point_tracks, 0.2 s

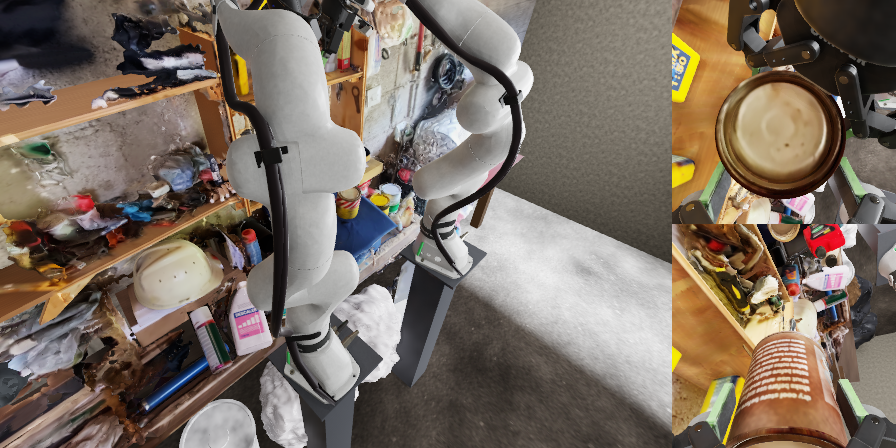R -64 -451 965, -45 76 47, 41 64 -64, 86. L -101 -454 911, 13 39 91, 87 40 -30, 86. Camera 976, 0 -75 -66
0: (332.1, 15.4, 0.908)
1: (306.0, 54.3, 0.999)
2: (320.2, 67.4, 0.931)
10: (285.3, 5.7, 0.802)
11: (314.6, 55.2, 0.895)
12: (280.8, 45.0, 0.927)

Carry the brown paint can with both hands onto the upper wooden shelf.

0: (320.3, 6.8, 0.940)
1: (298.5, 46.2, 1.036)
2: (309.5, 57.5, 0.964)
10: (277.0, 9.9, 0.871)
11: (306.3, 56.4, 0.956)
12: (276.8, 48.4, 0.996)
